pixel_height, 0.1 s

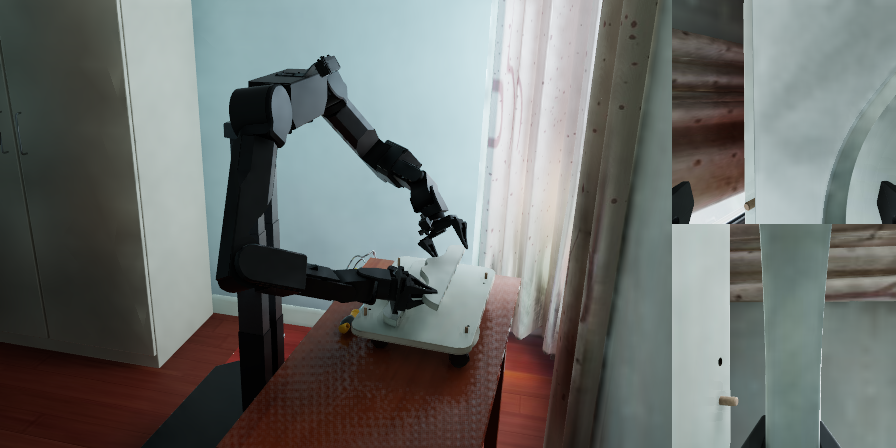R 230 713 1458, 99 17 3, 17 -98 -6, 18. L 315 700 1695, 40 77 -50, -77 57 27, 86. Base. Camera 863, 0 34 94, 100 0 0

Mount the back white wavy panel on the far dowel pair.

R432295150500500500482 L454250166495499484495 B500500500
